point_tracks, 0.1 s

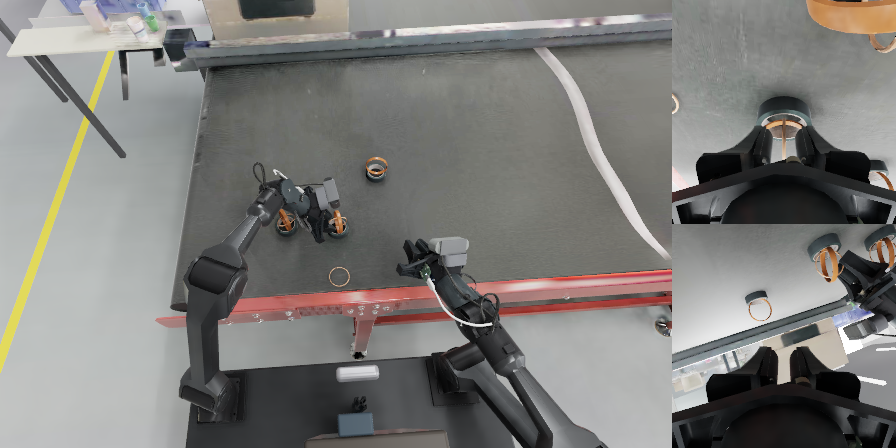R 181 51 837, -35 -55 76, -92 5 -39, 10. L -21 -5 1012, 51 31 80, -23 -85 47, 20. Camera 936, -2 -48 -87
0: (445.1, 281.1, 0.746)
1: (420.4, 245.6, 0.843)
2: (409.5, 246.6, 0.831)
10: (303.2, 207.4, 0.915)
11: (326.8, 216.3, 1.021)
12: (330.0, 228.5, 1.002)

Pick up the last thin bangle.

0: (445.2, 281.1, 0.746)
1: (420.4, 245.6, 0.843)
2: (409.6, 246.5, 0.832)
10: (298.9, 207.1, 0.907)
11: (323.1, 216.0, 1.013)
12: (326.2, 228.4, 0.994)
